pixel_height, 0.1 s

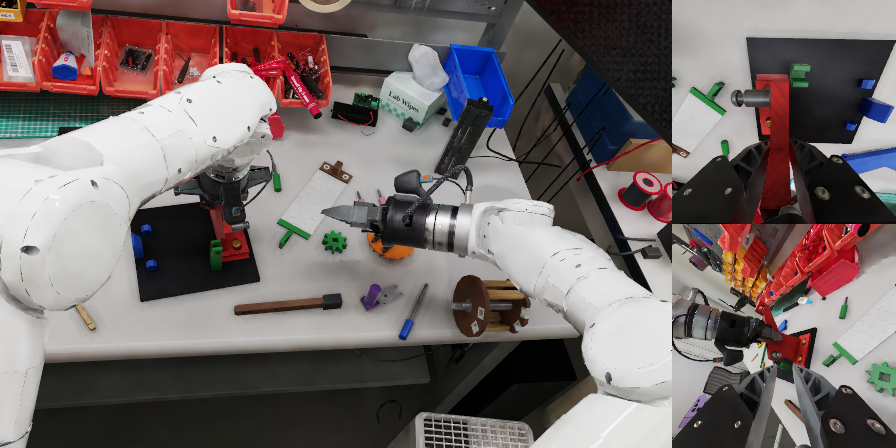R 125 708 544, -90 34 28, 44 78 45, 18. L -55 765 594, -8 96 25, -94 1 -33, 12. Camera 858, 15 79 60, 98 -18 0

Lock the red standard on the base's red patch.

R331218151500500500500 L219202094500500500488
